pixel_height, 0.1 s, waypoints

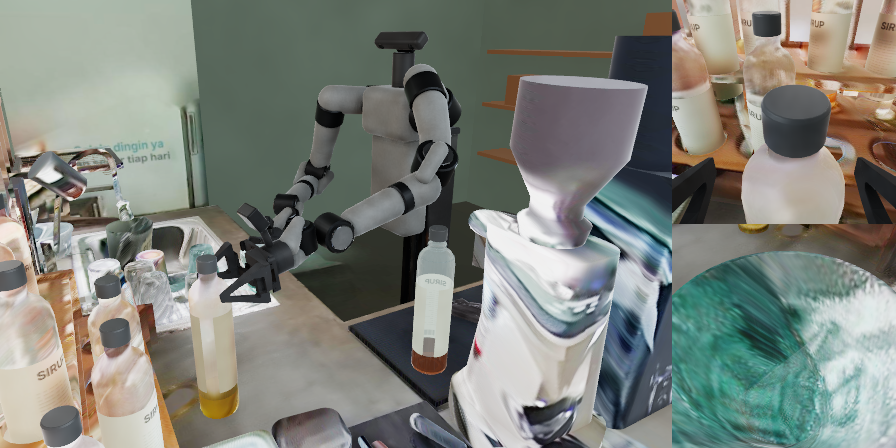R -188 545 1142, -18 43 -88, -98 0 20, 70. L -196 376 742, -79 15 -59, -60 0 80, 88. Camera 618, 0 34 94, 100 0 0

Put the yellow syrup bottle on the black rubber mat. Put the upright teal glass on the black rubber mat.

R260273073499499500460 L216310196501501500501
